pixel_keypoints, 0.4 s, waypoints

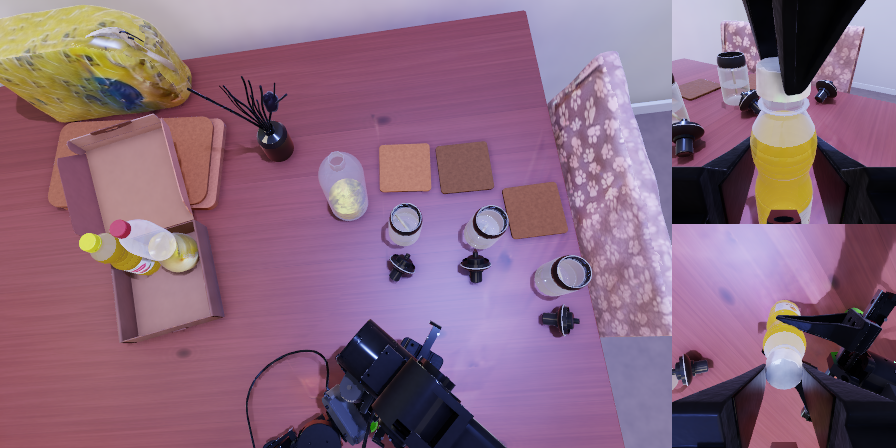R 104 229 642, 11 24 97, -51 85 -15, 29. L 115 241 704, 81 -56 17, 58 77 -27, 41. Camera 851, -12 -25 -96

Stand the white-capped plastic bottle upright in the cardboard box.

R571738522573722511562732522 L511788500574727508566711492
